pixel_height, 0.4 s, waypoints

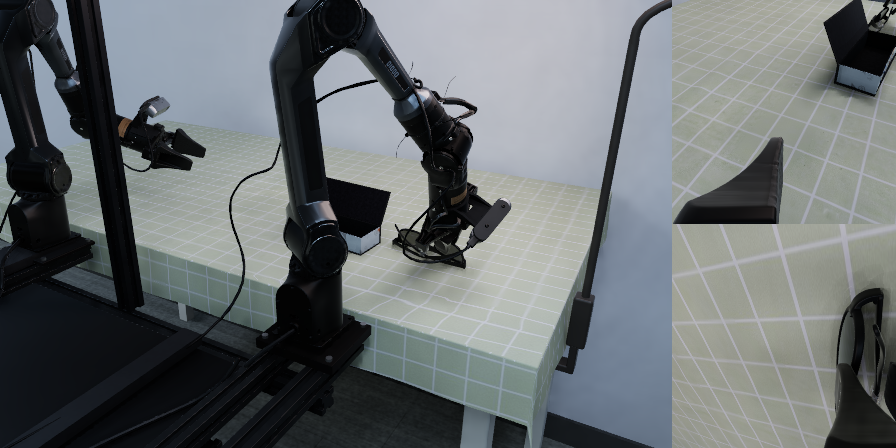R 188 415 898, 14 86 49, -65 46 -61, 19. L -294 340 1155, 93 35 -8, -8 -1 -100, 85. Camera 462, 0 39 92, 100 0 0

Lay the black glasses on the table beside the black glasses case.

R445226069449499507499 L193157121500500500501
